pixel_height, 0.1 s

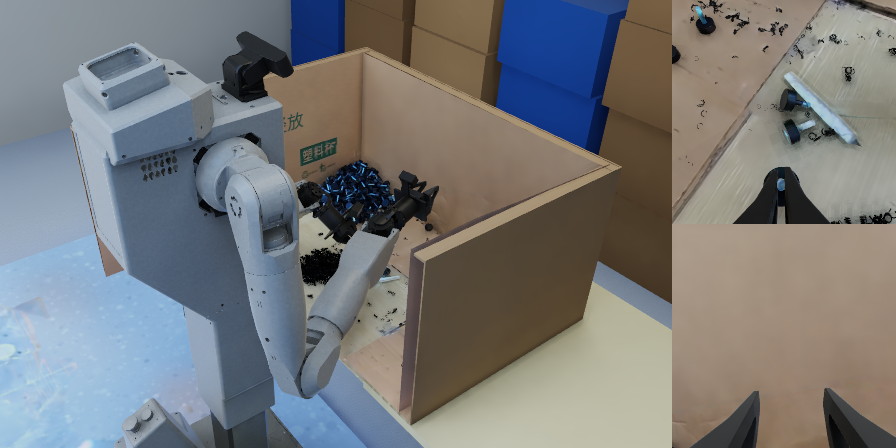R 253 1001 1639, 66 -17 73, 75 1 -67, 39. L 67 1234 1692, 70 65 -30, -40 1 -91, 5. Camera 1305, 0 56 83, 100 0 0

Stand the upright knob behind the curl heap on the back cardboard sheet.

R430187304500500500501 L359245070499500500495
